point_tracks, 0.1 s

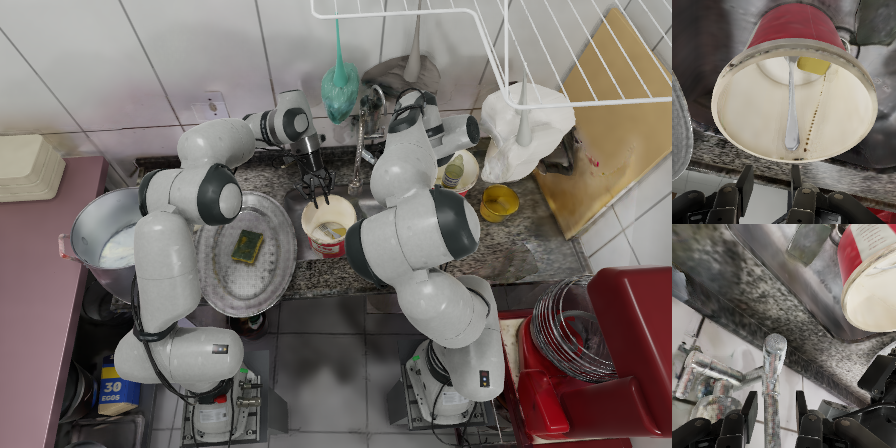R 130 -230 1256, -56 -1 83, -57 73 -37, 35. L -46 -68 1306, 24 87 42, 91 -36 22, 35. Camera 1358, -1 -48 -87
0: (405.4, 143.6, 1.157)
1: (382.9, 143.5, 1.266)
2: (373.3, 155.4, 1.246)
10: (311.6, 167.9, 1.255)
11: (329.5, 199.9, 1.312)
12: (313.6, 205.9, 1.299)

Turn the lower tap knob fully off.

0: (405.8, 145.2, 1.154)
1: (383.1, 145.9, 1.265)
2: (373.6, 157.8, 1.243)
10: (311.6, 167.9, 1.255)
11: (329.5, 199.9, 1.312)
12: (313.7, 205.9, 1.300)
